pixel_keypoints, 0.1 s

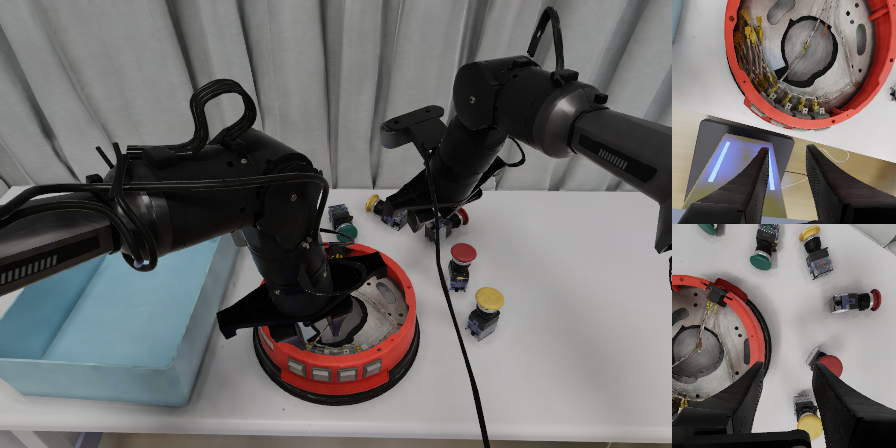R 123 -13 607, -11 50 86, 88 -35 31, 41. L -21 111 481, 13 65 74, 93 -34 14, 29. Camera 552, -1 -75 -66

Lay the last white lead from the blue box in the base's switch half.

R623400500571498498612472501 L457557500504644501456672499
